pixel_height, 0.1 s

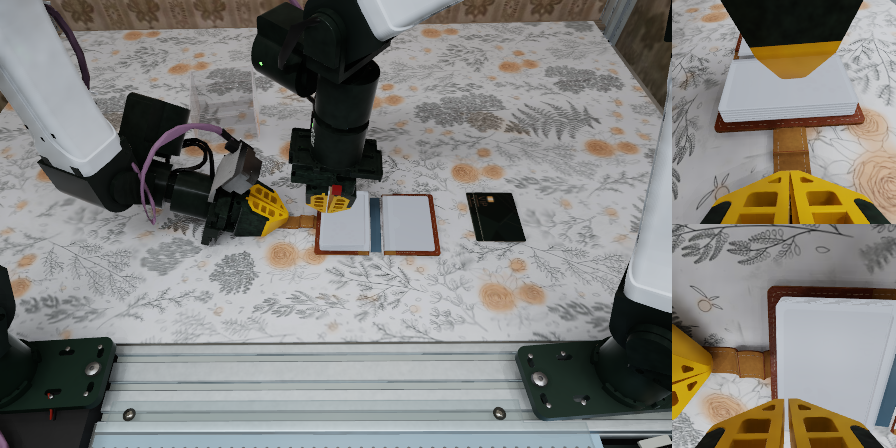R -20 412 370, -15 99 0, 99 15 -2, 2. L -85 444 377, 93 37 -3, -5 4 -100, 0. Camera 457, -2 77 63, 100 2 0

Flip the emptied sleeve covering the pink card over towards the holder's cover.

R329206043501501481515 L275225003494498505500
